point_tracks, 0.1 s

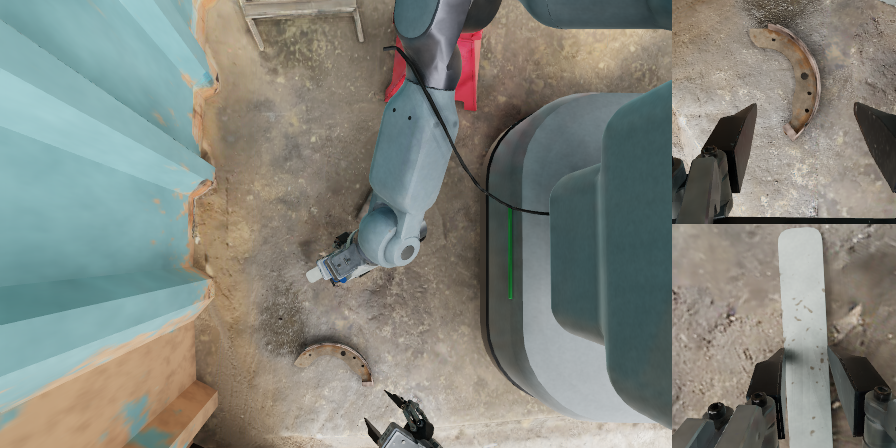R 6 81 1058, -26 20 94, -49 -87 4, 27. L 75 328 870, -46 -28 84, 58 -81 4, 60. Camera 1074, 0 -6 -100
0: (355.6, 253.5, 0.945)
1: (344.3, 270.7, 1.057)
2: (333.6, 251.9, 1.059)
10: (418.4, 452.9, 0.769)
11: (390.5, 388.8, 0.872)
12: (364.9, 425.9, 0.868)

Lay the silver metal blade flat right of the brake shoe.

0: (354.4, 254.1, 0.943)
1: (344.2, 274.2, 1.054)
2: (330.6, 250.2, 1.057)
10: (418.4, 453.0, 0.769)
11: (390.5, 388.9, 0.872)
12: (364.9, 426.0, 0.868)
